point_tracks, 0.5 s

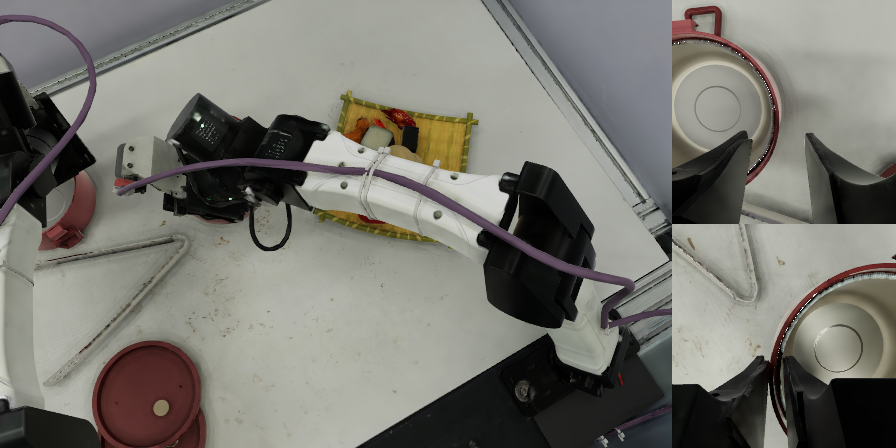R -177 -23 714, -66 22 72, -2 -96 27, 10. L -379 -89 715, -37 -32 87, 83 -54 16, 39. Camera 775, 1 -27 -96
0: (254.5, 183.6, 0.627)
1: (206.3, 217.9, 0.710)
2: (207.2, 197.4, 0.718)
10: (51.7, 181.1, 0.611)
11: (80.3, 148.4, 0.720)
12: (41.0, 170.7, 0.711)

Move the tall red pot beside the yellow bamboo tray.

0: (248.9, 167.5, 0.578)
1: (198.1, 203.6, 0.661)
2: (198.8, 188.8, 0.667)
10: (51.5, 180.8, 0.610)
11: (80.6, 148.1, 0.720)
12: (40.5, 170.7, 0.710)
